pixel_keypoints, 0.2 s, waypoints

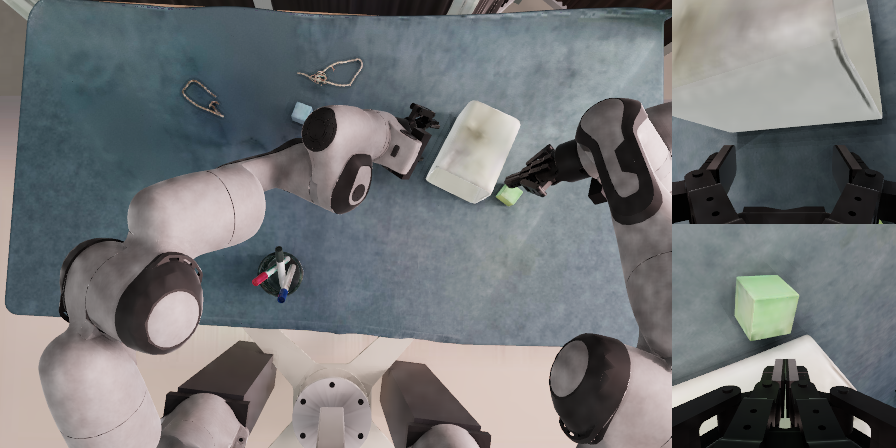R 360 -88 1100, -61 23 76, -40 74 -54, 1. L 181 -169 1111, 63 -6 77, -39 83 39, 64. Camera 1170, 0 -8 -100

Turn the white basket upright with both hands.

R725399499671424497670432500 L567379497588412499609354496
